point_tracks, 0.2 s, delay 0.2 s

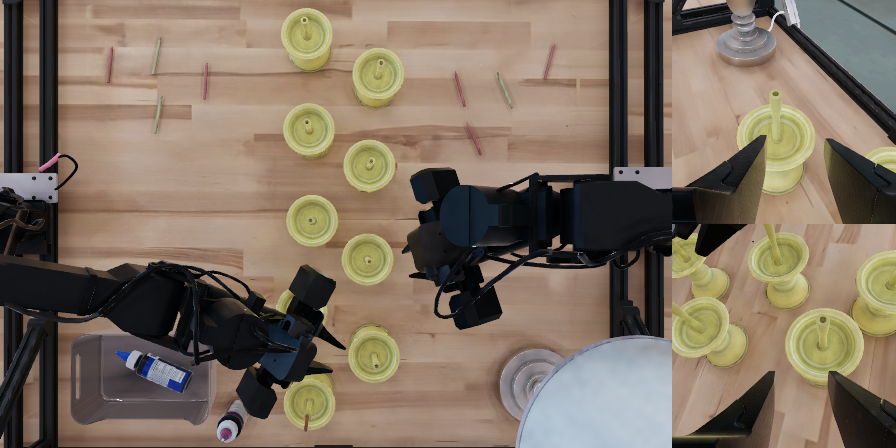R 100 48 694, -57 32 76, -27 -94 19, 27. L -8 171 710, 77 41 49, -46 89 -1, 29. Camera 852, 0 0 -100
0: (488.9, 232.8, 0.603)
1: (420.3, 279.5, 0.689)
2: (409.4, 243.9, 0.698)
10: (251.9, 326.5, 0.651)
11: (321.3, 372.5, 0.710)
12: (338.9, 338.6, 0.710)

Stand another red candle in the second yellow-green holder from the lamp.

0: (496.2, 220.4, 0.609)
1: (426.7, 265.2, 0.697)
2: (418.5, 228.6, 0.708)
10: (257.0, 323.7, 0.653)
11: (325.8, 369.9, 0.711)
12: (343.5, 336.0, 0.712)
